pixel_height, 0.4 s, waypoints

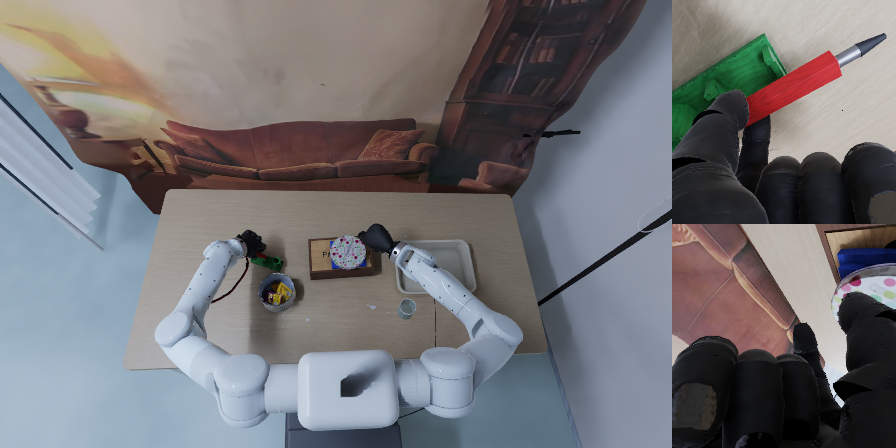R 124 1250 654, -40 89 23, 55 43 -72, 32, tips 5 -128 190, 5 -168 193, -6 -135 119, 4 -134 105, 26 -135 103. L -308 1352 635, 27 93 -24, 26 17 95, 10, tips 24 141 186, 22 163 182, -2 143 106, 14 142 90, 39 133 86. Camera 1410, 0 87 50, 100 0 0

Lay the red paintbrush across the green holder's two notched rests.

R369239160500500500503t501499500 L261257035500500502492t500500500
